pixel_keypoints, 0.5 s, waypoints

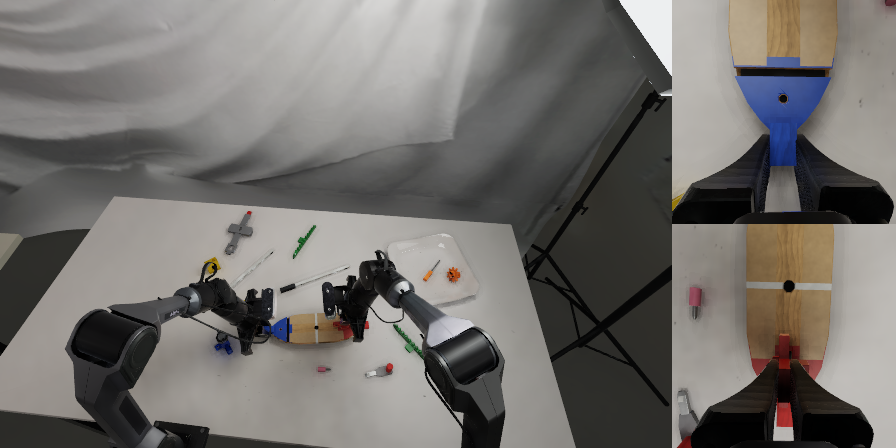R 22 241 897, -29 63 72, -8 -77 63, 8. L -182 275 920, 39 56 73, 7 77 -64, 18. Camera 919, 3 -64 -77

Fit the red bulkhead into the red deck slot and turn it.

R525609502509647507508636501 L403632500430665505431652495
